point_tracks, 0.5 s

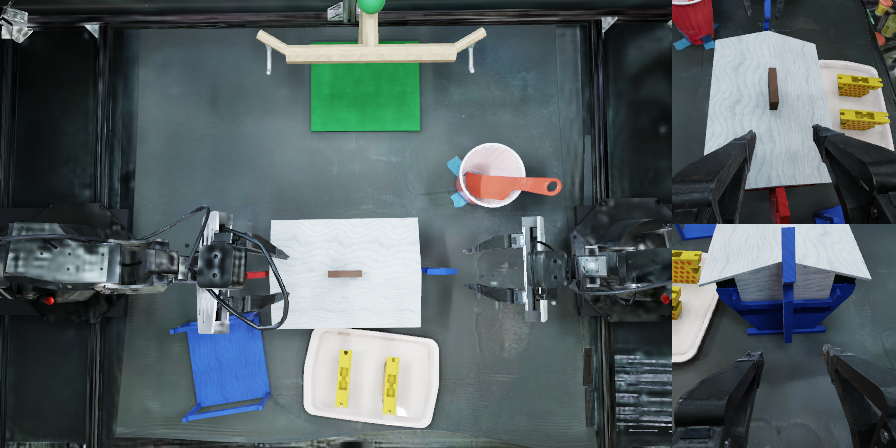R 209 69 797, -89 5 45, -2 -100 7, 44. L -74 70 704, 84 11 54, -1 98 -19, 44. Camera 900, -2 -7 -100
0: (555.8, 267.9, 0.743)
1: (472.2, 289.3, 0.795)
2: (470.8, 247.8, 0.800)
10: (194.5, 269.7, 0.640)
11: (280.6, 299.0, 0.698)
12: (281.9, 252.2, 0.710)

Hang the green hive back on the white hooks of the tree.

0: (555.9, 267.9, 0.743)
1: (472.3, 289.5, 0.795)
2: (470.9, 247.6, 0.800)
10: (140.0, 273.4, 0.684)
11: (230.5, 299.8, 0.718)
12: (232.4, 254.1, 0.731)
